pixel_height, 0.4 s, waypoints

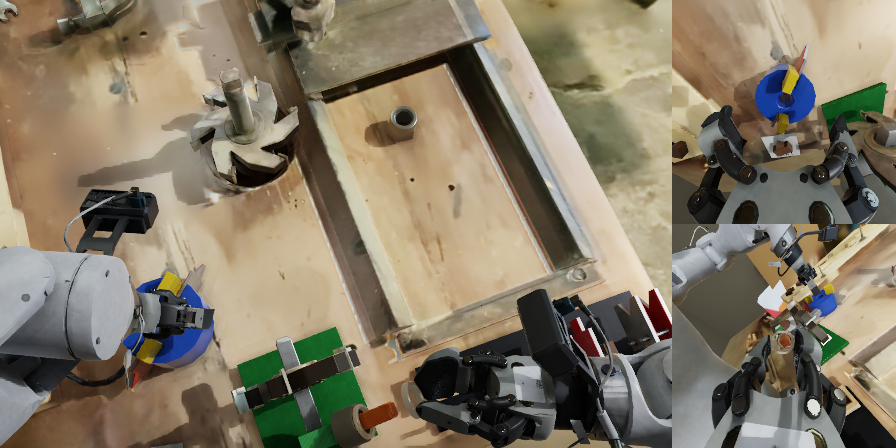R 84 614 37, -100 3 3, 4 57 82, 32. L -205 697 128, 1 99 15, 100 0 -6, 119. Camera 798, 0 95 32, 100 0 0

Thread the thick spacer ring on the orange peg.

R417399173500499501495 L151314101500500500501
